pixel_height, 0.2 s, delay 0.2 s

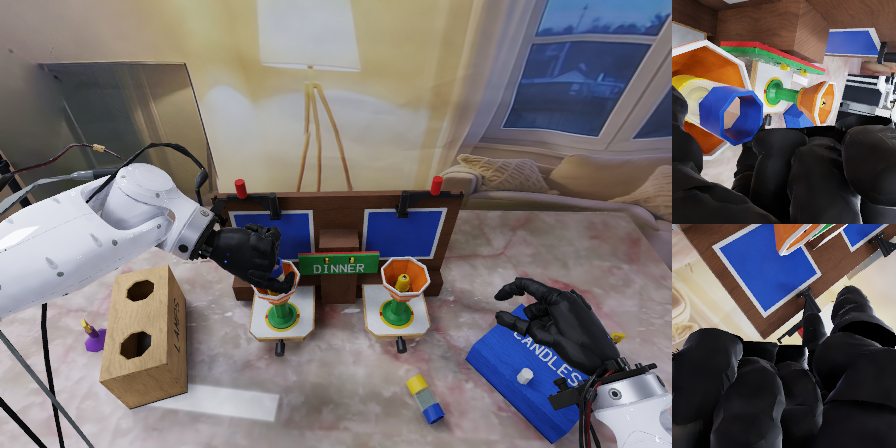R 243 450 296, -94 7 33, -33 9 -94, 9, tips -8 -140 175, -8 -161 177, -18 -134 104, -4 -136 98, 14 -135 95. L -107 505 406, 12 94 32, 95 -2 -30, 48, tips -2 122 199, 2 184 187, 1 131 108, 14 131 99, 30 132 94. Camera 723, 0 70 71, 100 0 0

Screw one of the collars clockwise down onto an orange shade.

R503304273500500500502t500500500i500500500 L274266220487475503502
